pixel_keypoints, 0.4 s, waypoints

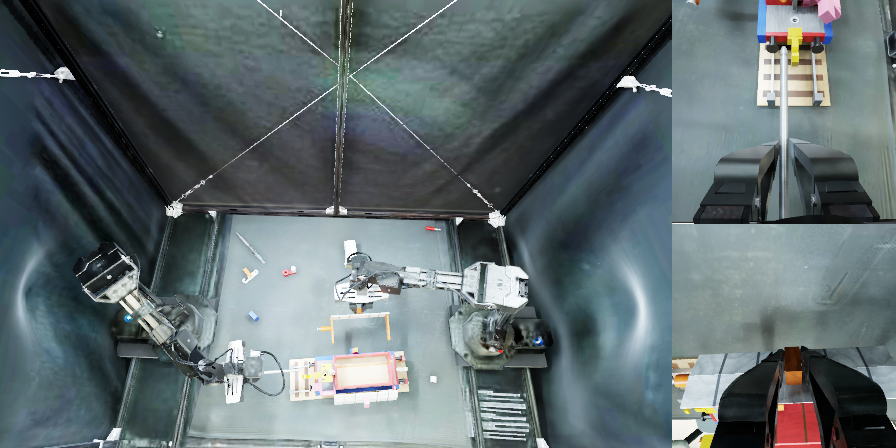R 69 257 1129, -3 60 80, 100 -2 5, 12. L -214 418 1054, 55 35 76, 7 88 -46, 7. Camera 1235, 2 -45 -89

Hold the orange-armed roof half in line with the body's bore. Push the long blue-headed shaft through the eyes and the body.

R524611496518639496525638495 L392717501424726502425716498
